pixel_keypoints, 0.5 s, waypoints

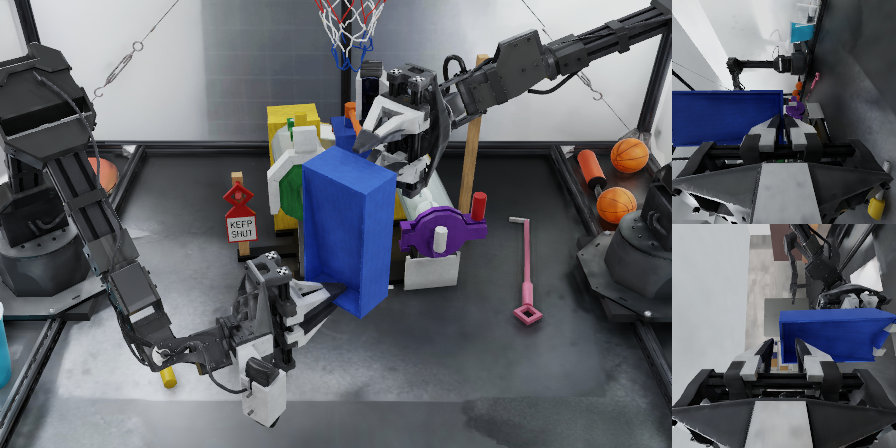R 27 -66 752, -66 46 -59, 1 80 60, 36. L 1 82 828, 88 -28 38, -1 80 60, 4. Camera 729, 0 -81 -59

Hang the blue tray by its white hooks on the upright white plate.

R584350485518375481517448485 L407655500501613498501595502
